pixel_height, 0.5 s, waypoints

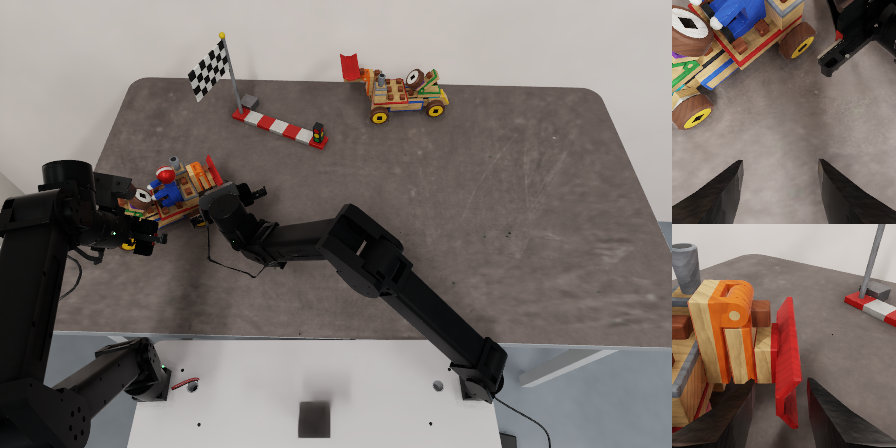R -257 759 554, -45 26 86, 88 -3 47, 30. L -355 663 372, 8 91 42, 98 0 -20, 43. Camera 836, 1 86 52, 100 -1 0

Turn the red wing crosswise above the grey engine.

R220187074500499499470 L141237173500500500501
